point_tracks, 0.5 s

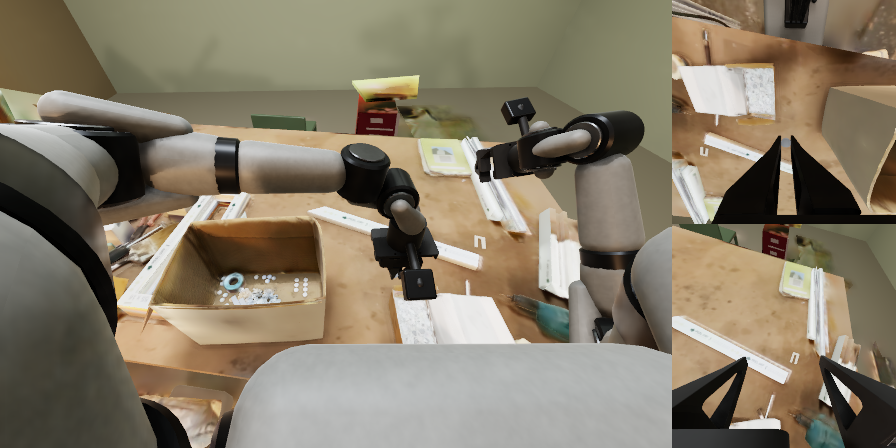R 366 -133 569, 12 -9 99, 98 -16 -14, 89. L 114 94 485, 1 74 67, -100 4 -2, 11. Base. Camera 659, 0 -70 -72
0: (533.6, 154.9, 0.450)
1: (473.4, 169.3, 0.576)
2: (525.2, 160.0, 0.561)
10: (406.7, 227.5, 0.404)
11: (387.6, 273.6, 0.485)
12: (403.9, 272.9, 0.485)
base: (0.000, 0.000, 0.000)

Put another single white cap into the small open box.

0: (533.7, 155.0, 0.450)
1: (473.5, 169.3, 0.576)
2: (525.2, 160.1, 0.562)
10: (424.3, 257.0, 0.435)
11: (404.1, 295.1, 0.516)
12: (416.5, 294.7, 0.517)
